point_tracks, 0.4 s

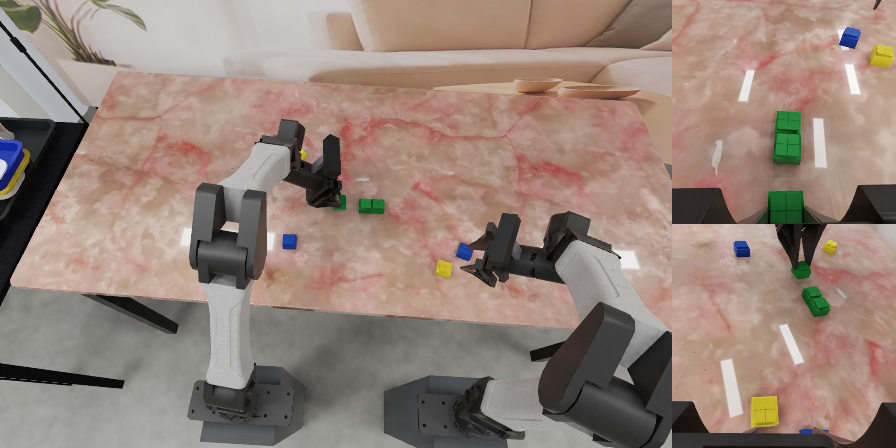R 288 75 767, -70 -11 70, 39 -88 26, 48. L 0 -61 875, 80 25 55, 3 89 -46, 29. Camera 787, 1 -46 -89
0: (529.7, 269.6, 0.682)
1: (464.6, 273.1, 0.758)
2: (473.9, 244.5, 0.775)
10: (294.1, 184.0, 0.809)
11: (336.4, 207.9, 0.864)
12: (335.8, 190.9, 0.886)

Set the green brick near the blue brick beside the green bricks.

0: (525.7, 276.9, 0.697)
1: (461.8, 281.0, 0.769)
2: (470.4, 253.2, 0.790)
10: (300.3, 183.6, 0.818)
11: (341.9, 207.2, 0.871)
12: (341.9, 192.1, 0.891)
